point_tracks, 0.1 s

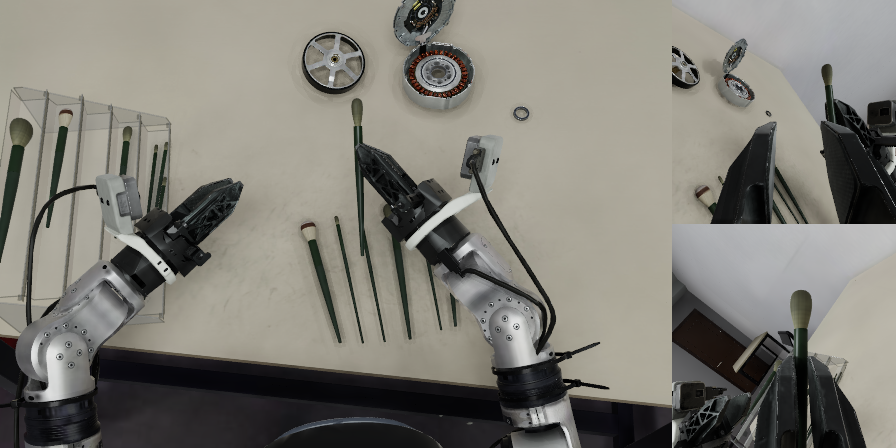R 31 -71 765, -64 -74 17, 40 -14 90, 8. L -108 -35 754, 69 -67 27, 50 17 -85, 25. Camera 849, -2 -44 -90
0: (446.5, 243.0, 0.745)
1: (361.5, 154.7, 0.753)
2: (371.7, 153.1, 0.778)
10: (135.6, 272.1, 0.722)
11: (236.6, 192.2, 0.735)
12: (219.3, 186.2, 0.773)

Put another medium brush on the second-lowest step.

0: (432.5, 236.1, 0.744)
1: (349.4, 145.2, 0.741)
2: (355.1, 143.3, 0.759)
10: (159.6, 273.4, 0.731)
11: (257.8, 193.5, 0.726)
12: (245.2, 185.4, 0.768)
